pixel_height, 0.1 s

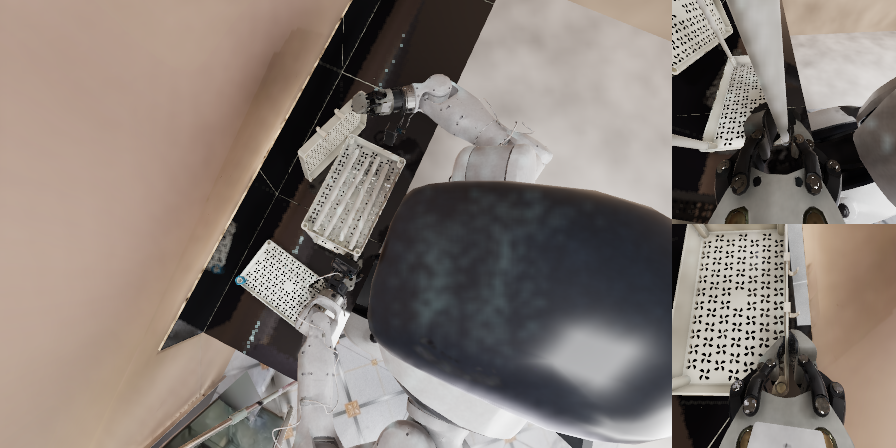R 53 862 491, -99 1 -17, -4 -99 15, 4. L 67 965 66, 49 31 81, 86 -3 -51, 10. Camera 1062, 0 99 16, 100 0 0

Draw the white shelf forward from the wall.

R349109200503495501496 L358254097500500500490
